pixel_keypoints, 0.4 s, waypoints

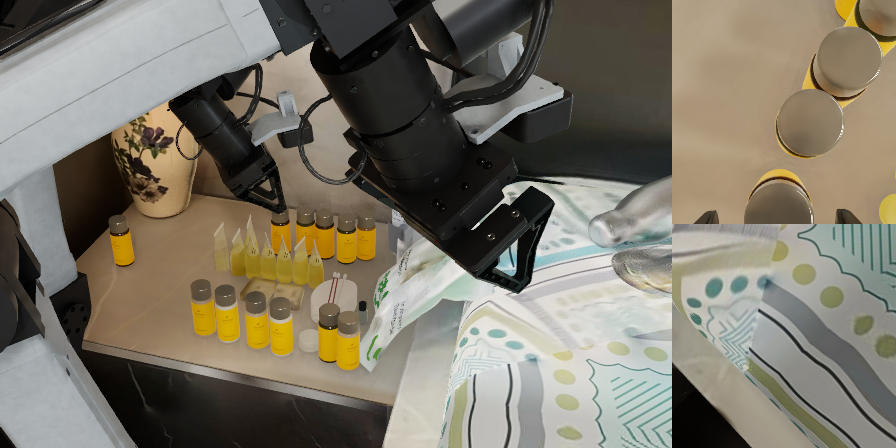R 94 10 550, 44 58 68, 52 46 -72, 98. L -84 -37 1047, 51 64 58, 30 50 -81, 37. Camera 615, 0 -85 -53

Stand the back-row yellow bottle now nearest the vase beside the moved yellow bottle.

R569354500582468500689583500 L391384508447491506436459510
